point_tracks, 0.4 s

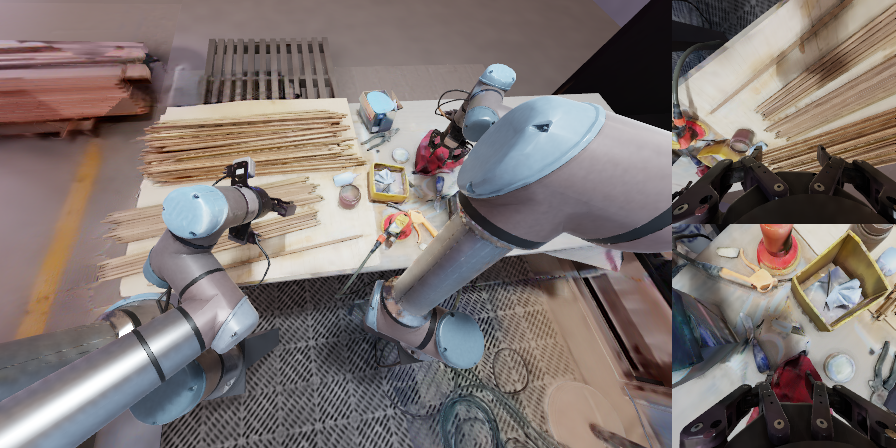R 388 -250 830, -6 38 92, -79 -58 19, 52. L -168 -71 617, 14 -18 97, -93 -35 7, 87. Camera 751, 6 -38 -92
0: (456.2, 134.3, 0.720)
1: (446.6, 163.3, 0.824)
2: (430.0, 153.4, 0.837)
10: (255.0, 202.6, 0.500)
11: (259.2, 192.7, 0.621)
12: (293.7, 205.5, 0.613)

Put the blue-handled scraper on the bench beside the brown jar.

0: (470.2, 149.6, 0.722)
1: (459.8, 174.0, 0.831)
2: (441.1, 168.9, 0.835)
10: (254.9, 202.7, 0.501)
11: (259.0, 192.7, 0.621)
12: (293.8, 205.6, 0.613)
